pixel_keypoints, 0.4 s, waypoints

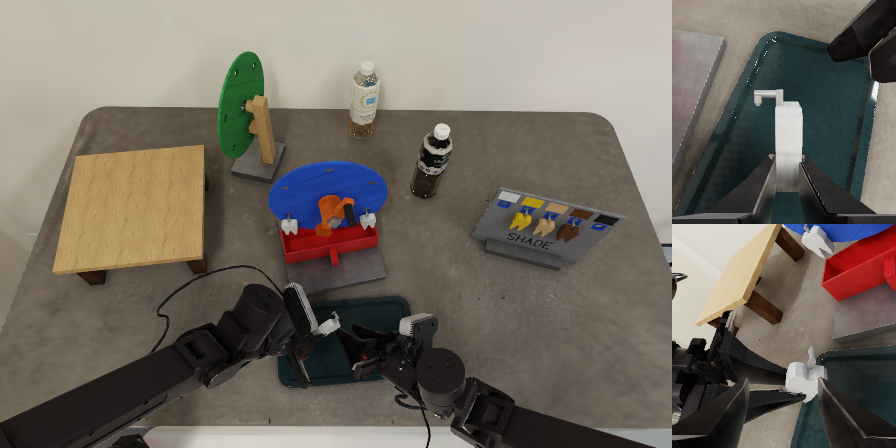R 23 177 727, -74 -38 56, 59 4 80, 41. L -31 189 775, 65 10 76, 41 79 -45, 13. Camera 873, 1 -50 -87

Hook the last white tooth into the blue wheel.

R574722500503664499525655504 L424679488483658489478644480
